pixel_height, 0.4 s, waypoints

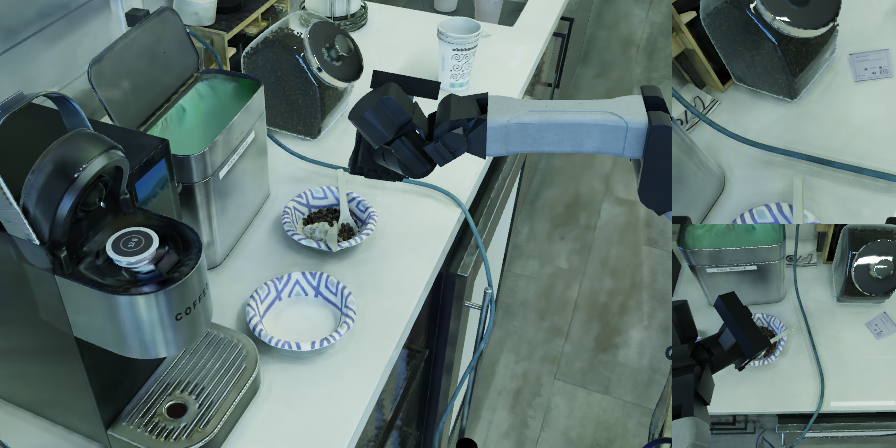R 39 656 928, -30 41 86, 94 29 19, 28. Camera 790, 0 64 77, 100 0 0

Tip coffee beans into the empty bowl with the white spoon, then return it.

R357180108501502496500
